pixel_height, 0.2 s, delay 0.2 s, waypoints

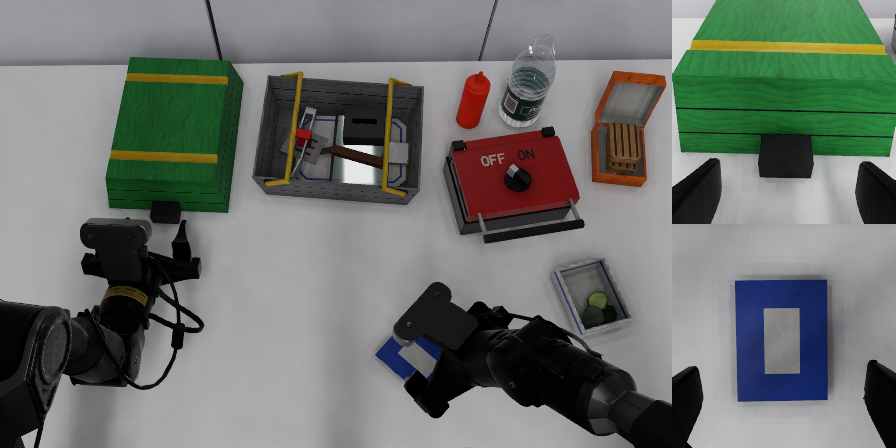R 122 853 225, -28 93 26, 67 0 74, 85. L -239 869 401, 4 43 90, 100 0 -4, 69. Camera 924, 0 90 43, 100 0 0

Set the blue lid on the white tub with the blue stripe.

R429360036499500500501 L155229055500500500501
